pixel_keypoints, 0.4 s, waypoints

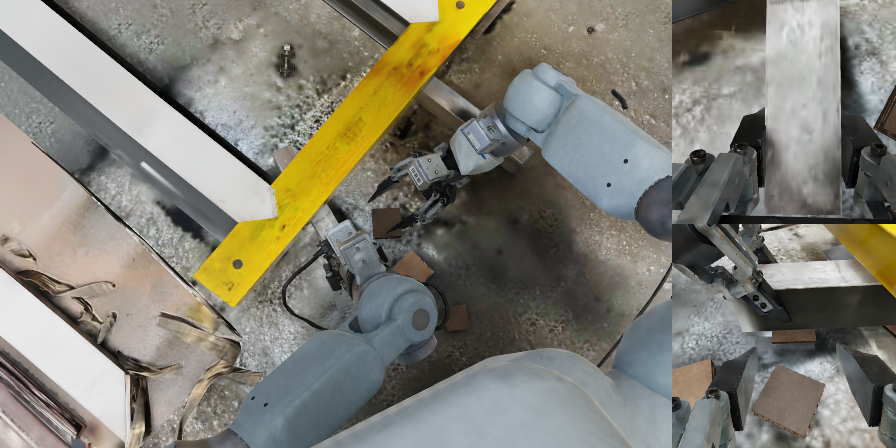R 71 -15 1284, -71 51 48, -51 -85 16, 54. L 6 40 1309, -24 -24 94, 86 -50 10, 33. Camera 1331, 0 -19 -98

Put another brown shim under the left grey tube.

R611416492562509493539452492 L524570502509534501498543503
